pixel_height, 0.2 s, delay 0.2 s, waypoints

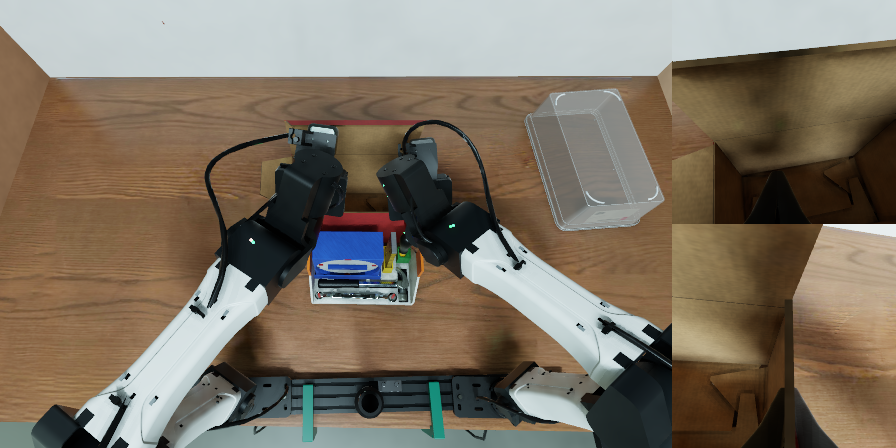R 134 633 334, 9 65 75, 99 -16 1, 2. L -35 551 321, 13 53 84, 99 1 -16, 0. Camera 820, -2 93 37, 100 2 0

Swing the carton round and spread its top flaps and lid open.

R415183185500498500498 L308159283504489495501
